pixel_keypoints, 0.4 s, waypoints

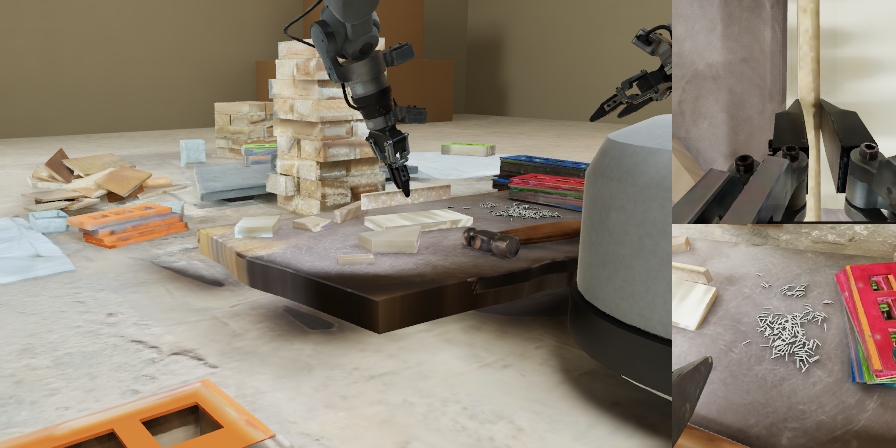R 448 -176 1084, -53 46 71, 73 -18 66, 101. L 121 -58 1143, 34 87 36, 41 21 -89, 11. Camera 260, -1 -97 -23

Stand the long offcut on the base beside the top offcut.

L549364509573458512566455506
